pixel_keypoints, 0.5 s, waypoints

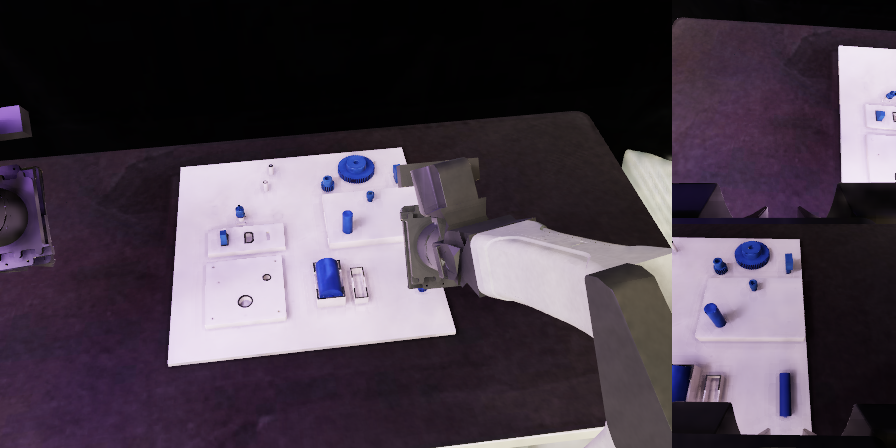R 124 68 835, -5 -2 100, 99 -10 5, 28. L -333 43 699, -13 7 99, 98 -16 14, 25. Camera 731, -1 -68 -73

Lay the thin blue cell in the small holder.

R614607522576587518607581519 L158557500221554500183563500
